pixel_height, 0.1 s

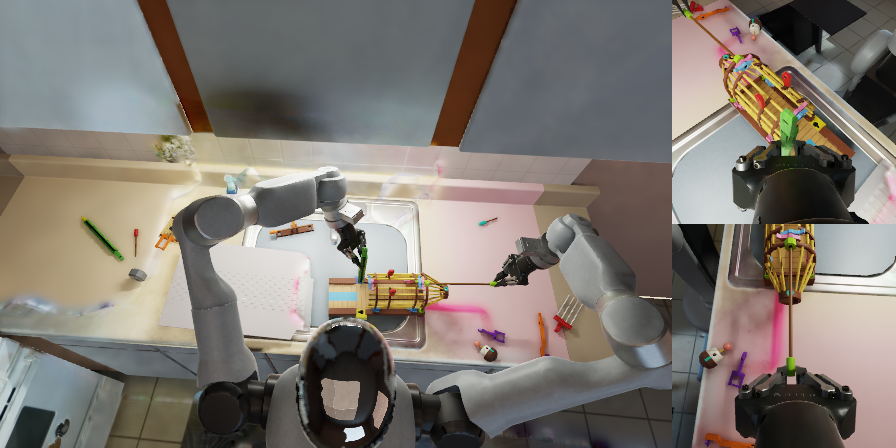R 488 1089 460, -27 96 0, 0 0 100, 13. L 90 1074 512, 37 87 -34, -69 1 -73, 19. Camera 1228, 1 85 52, 100 -1 0

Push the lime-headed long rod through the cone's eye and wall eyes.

R494283141500500500487 L363265155500500500481
